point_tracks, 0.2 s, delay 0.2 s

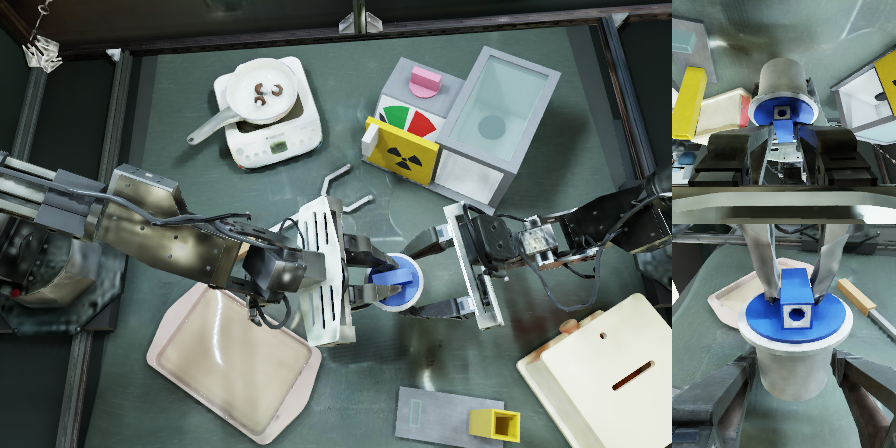R 82 79 624, -91 30 27, -19 -91 37, 53. L 63 62 572, 72 16 68, -10 -94 33, 16. Camera 732, -7 -36 -93
0: (497.7, 260.2, 0.592)
1: (408.7, 315.9, 0.611)
2: (394.6, 259.8, 0.638)
10: (312.1, 267.0, 0.491)
11: (388.5, 262.9, 0.578)
12: (392.7, 293.6, 0.566)

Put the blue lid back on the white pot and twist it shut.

0: (498.3, 261.7, 0.591)
1: (408.4, 313.5, 0.612)
2: (396.2, 266.2, 0.635)
10: (312.6, 267.4, 0.492)
11: (387.7, 254.6, 0.582)
12: (394.1, 303.1, 0.564)
